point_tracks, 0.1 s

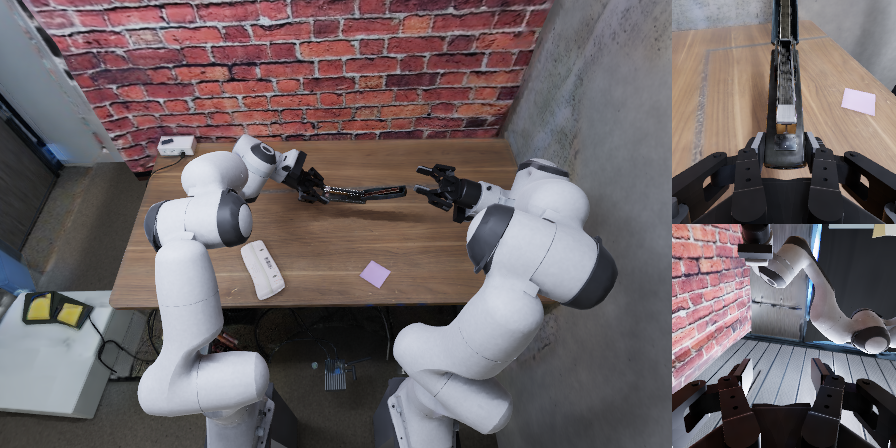R 229 -119 1038, -96 -29 -6, -22 84 -50, 55. L -36 -98 1314, 82 46 35, -23 82 -53, 36. Camera 1188, -1 -55 -84
0: (463.1, 192.6, 1.046)
1: (422.7, 169.0, 1.057)
2: (419.7, 190.7, 1.020)
10: (295.3, 177.4, 1.272)
11: (323.4, 201.5, 1.299)
12: (327.4, 188.8, 1.329)

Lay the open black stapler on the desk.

0: (463.0, 192.6, 1.047)
1: (422.6, 169.0, 1.058)
2: (419.7, 190.7, 1.021)
10: (302.6, 178.9, 1.292)
11: (328.8, 200.4, 1.341)
12: (330.2, 195.9, 1.351)
